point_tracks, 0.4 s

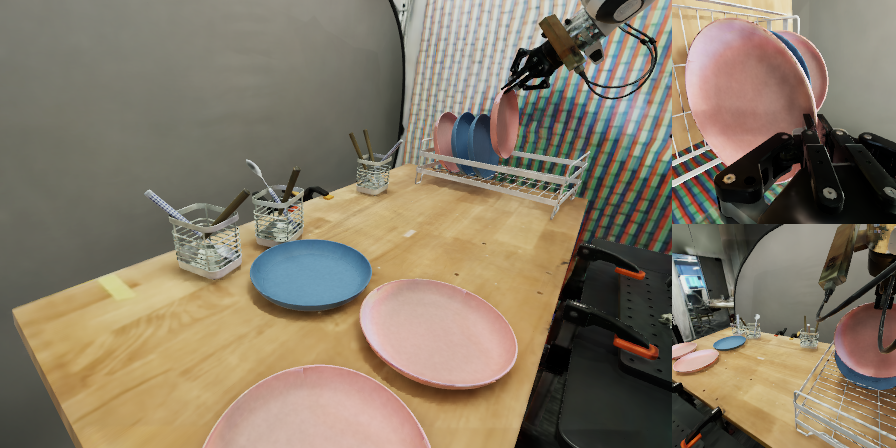R 481 -380 917, -54 41 74, -47 -87 14, 6. Camera 319, 3 -91 -42
0: (551.5, 54.7, 0.828)
1: (510.1, 92.1, 0.915)
2: (505.1, 84.7, 0.918)

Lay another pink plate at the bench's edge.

0: (540.5, 38.6, 0.782)
1: (504.9, 85.7, 0.861)
2: (499.6, 81.0, 0.868)
